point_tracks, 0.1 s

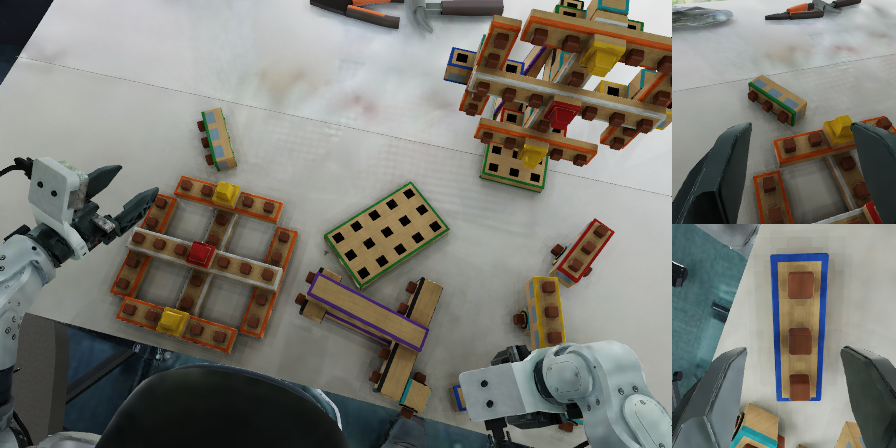R 203 203 600, -18 41 89, -17 -91 38, 54. L -250 -51 608, 51 -63 59, 85 48 -21, 56. Camera 687, 0 -38 -92
0: (561.7, 378.5, 0.493)
1: (513.0, 424.0, 0.586)
2: (494.5, 360.3, 0.614)
10: (49.5, 246.1, 0.537)
11: (156.2, 197.1, 0.600)
12: (109.4, 168.3, 0.616)

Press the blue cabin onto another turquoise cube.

0: (553.1, 380.4, 0.507)
1: (507.6, 424.4, 0.601)
2: (488.7, 361.7, 0.629)
10: (49.5, 246.1, 0.537)
11: (156.1, 197.0, 0.600)
12: (109.5, 168.4, 0.616)
